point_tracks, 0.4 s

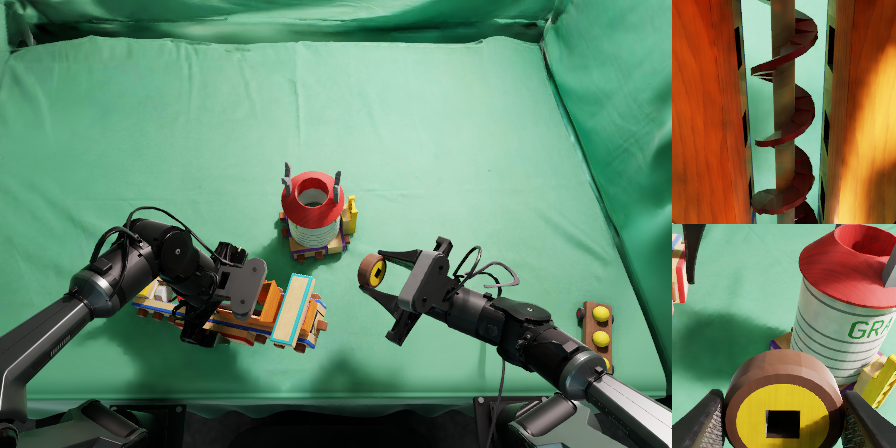R 61 73 734, -77 -27 57, 48 -84 25, 51. L -156 127 762, 29 47 83, -27 88 -40, 95. Camera 851, 1 -38 -92
0: (451.9, 303.0, 0.666)
1: (366.5, 294.6, 0.725)
2: (388.7, 252.8, 0.743)
10: (191.7, 277.5, 0.662)
11: (219.8, 344.1, 0.740)
12: (246.5, 272.8, 0.785)

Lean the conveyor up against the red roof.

0: (449.3, 342.2, 0.654)
1: (361.8, 336.8, 0.699)
2: (366.8, 316.6, 0.711)
10: (192.7, 273.3, 0.661)
11: (223.5, 337.7, 0.741)
12: (248.1, 269.1, 0.783)
